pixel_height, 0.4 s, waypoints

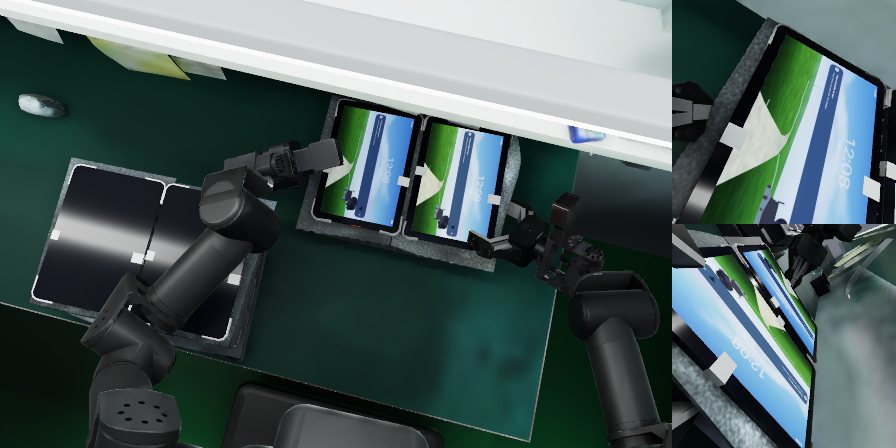R 265 1200 328, -75 34 57, 66 41 63, 107. L -51 1205 435, 38 84 38, 23 31 -92, 0. Camera 1300, 0 97 25, 100 0 0

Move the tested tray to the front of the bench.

R499274101501499502500 L338221095495492483500
